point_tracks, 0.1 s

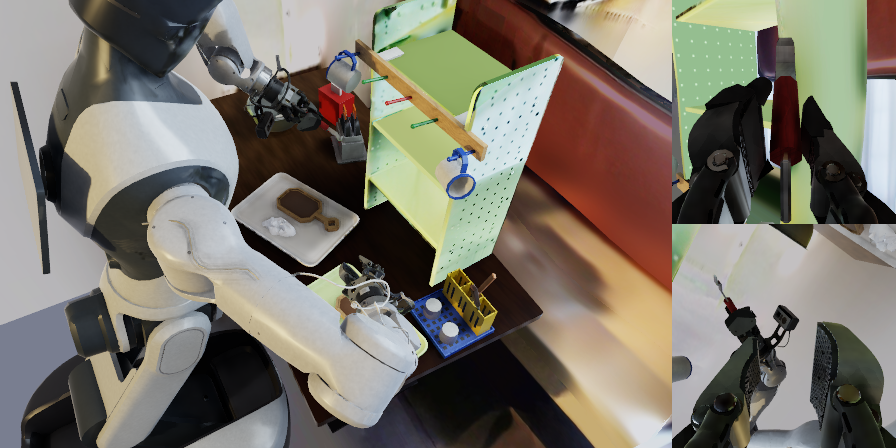R 45 89 1148, -20 -53 82, -76 62 22, 30. L -47 -253 1271, 80 51 31, 25 -76 60, 15. Camera 1077, 0 -65 -76
0: (369.7, 299.6, 1.050)
1: (364.7, 257.4, 1.143)
2: (347.6, 270.8, 1.154)
10: (275.8, 91.8, 1.233)
11: (318.7, 116.1, 1.282)
12: (314.8, 125.3, 1.260)

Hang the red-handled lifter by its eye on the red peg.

0: (363.4, 297.0, 1.060)
1: (360.1, 253.3, 1.149)
2: (342.8, 266.4, 1.162)
10: (277.9, 88.7, 1.211)
11: (319.4, 117.6, 1.256)
12: (316.8, 122.8, 1.244)
